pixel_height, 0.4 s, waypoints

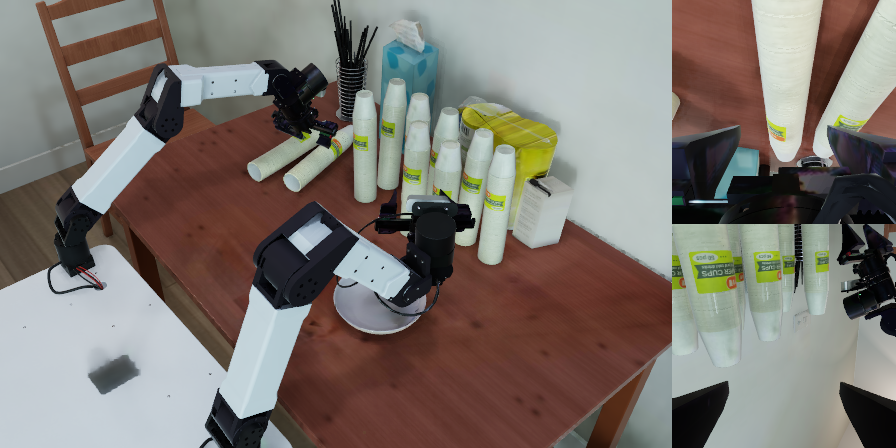R 147 748 981, -4 -5 100, -100 -5 -5, 80. L -53 895 1390, 28 87 42, -84 1 54, 77. Camera 988, 0 64 77, 100 0 0

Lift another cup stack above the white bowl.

R417196239499499501501 L318161025497500502501
